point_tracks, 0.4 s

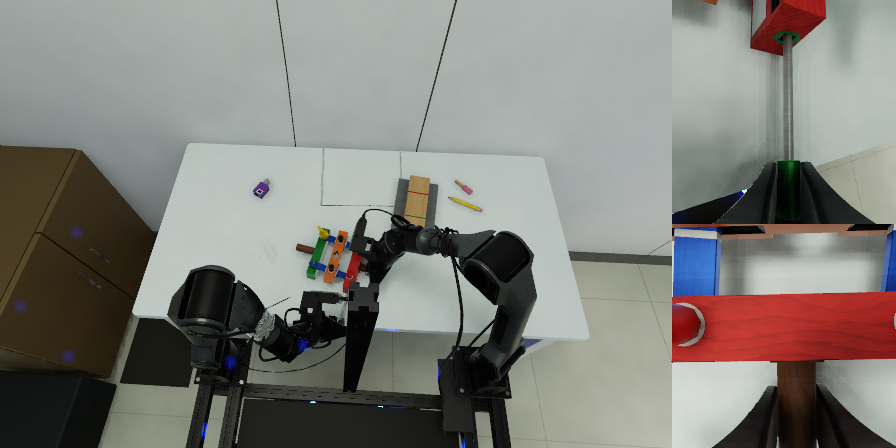R 95 124 1064, -23 42 88, 28 -83 47, 20. L 5 249 989, 54 4 84, 84 -3 -54, 13. Camera 1016, -1 -49 -87
0: (385.9, 253.9, 0.959)
1: (369.0, 276.0, 1.054)
2: (372.5, 263.0, 1.073)
10: (309.6, 331.2, 0.888)
11: (343.5, 322.8, 0.980)
12: (332.5, 321.4, 0.998)

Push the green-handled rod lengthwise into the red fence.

0: (385.9, 253.0, 0.959)
1: (369.6, 271.7, 1.060)
2: (371.4, 265.2, 1.069)
10: (311.1, 327.7, 0.892)
11: (344.2, 319.7, 0.984)
12: (334.1, 318.4, 1.001)
